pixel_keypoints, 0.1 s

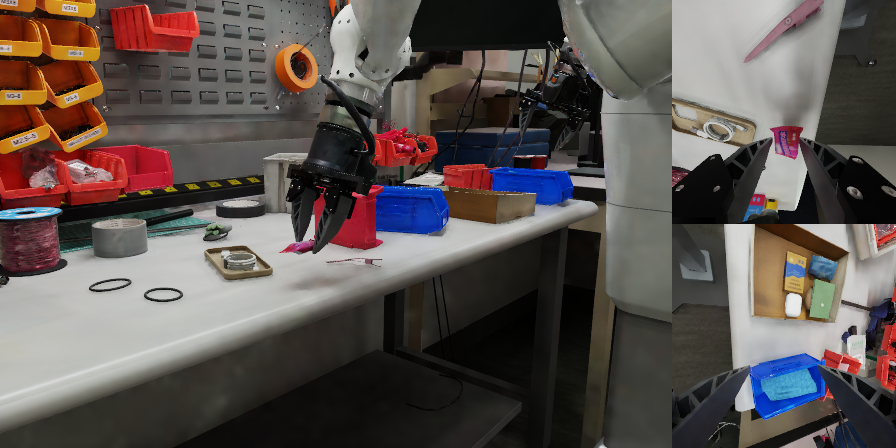R 475 -195 1323, -27 88 40, -72 -46 52, 82. L -41 22 778, -29 96 -5, 70 18 -69, 33. Camera 239, 0 -98 -20

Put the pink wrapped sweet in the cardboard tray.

R725300500724389498683362501 L495396500479524507461516494
